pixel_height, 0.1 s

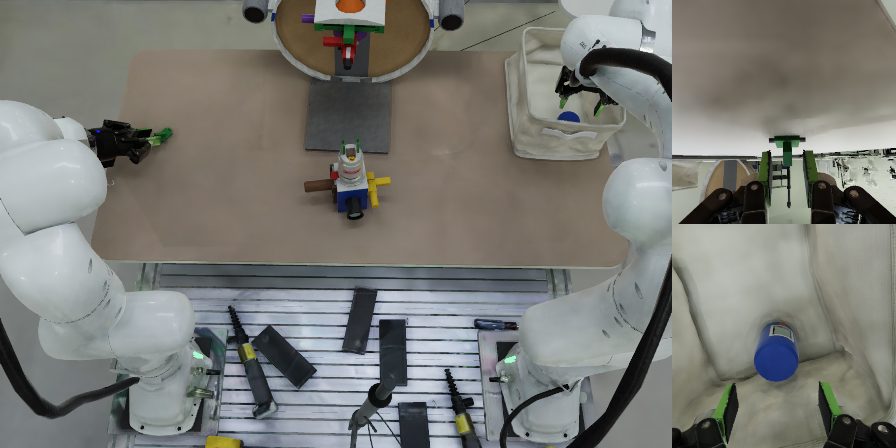R 525 1037 763, 0 100 -1, 96 0 -27, 69. L -457 1135 755, 56 62 55, -69 -1 72, 29. Camera 1165, -1 91 42, 100 1 0

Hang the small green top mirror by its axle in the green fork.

R579106127500500500501 L153137025500500500499
